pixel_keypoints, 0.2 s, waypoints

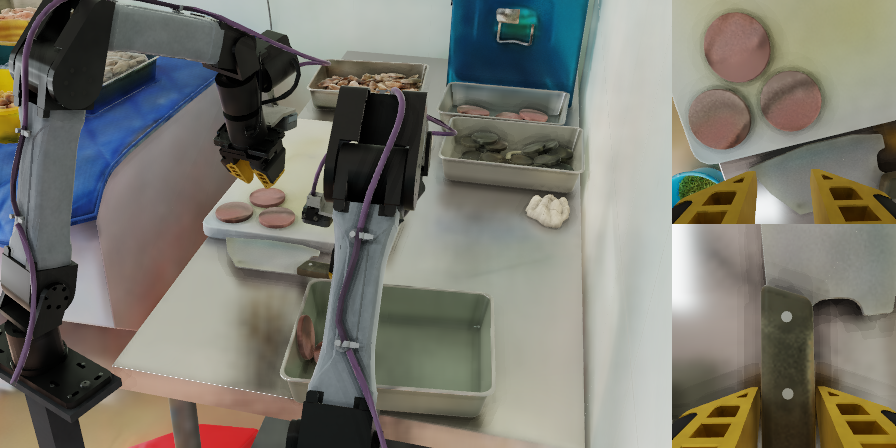R 7 70 1168, -48 69 54, 28 -47 84, 28. L -120 -72 1230, 11 71 70, 89 24 -38, 26. Camera 687, 0 -86 -52

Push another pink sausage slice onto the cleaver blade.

R546485500503575510507564490 L426347531452442527431432529
